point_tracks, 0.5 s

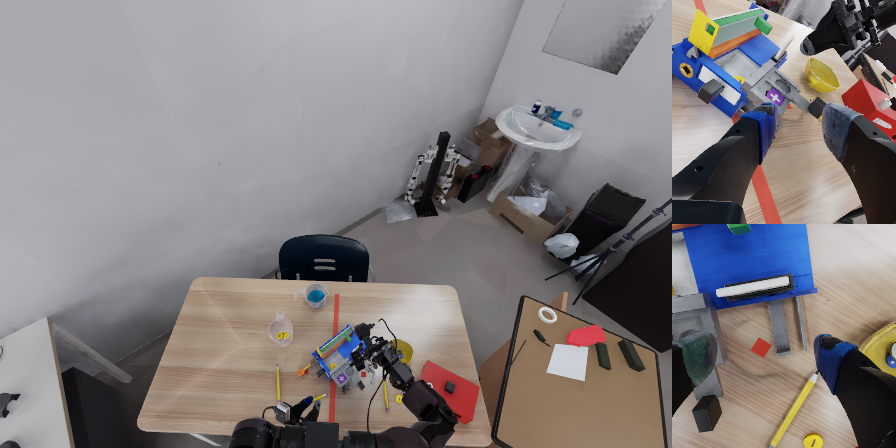R 103 462 1105, -20 38 90, 88 -34 33, 60. L -66 552 968, 57 -53 63, 73 -3 -68, 28. Camera 1238, 1 -67 -74
0: (375.3, 353.4, 0.997)
1: (355.1, 358.8, 1.092)
2: (374.1, 348.0, 1.118)
10: (289.4, 437.4, 0.893)
11: (320.1, 403.3, 0.952)
12: (309.7, 397.8, 0.985)

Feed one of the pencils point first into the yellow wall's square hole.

0: (392.1, 384.6, 0.979)
1: (379.3, 386.5, 1.083)
2: (393.1, 386.1, 1.084)
10: (289.3, 437.4, 0.893)
11: (320.1, 403.2, 0.952)
12: (309.6, 397.7, 0.985)
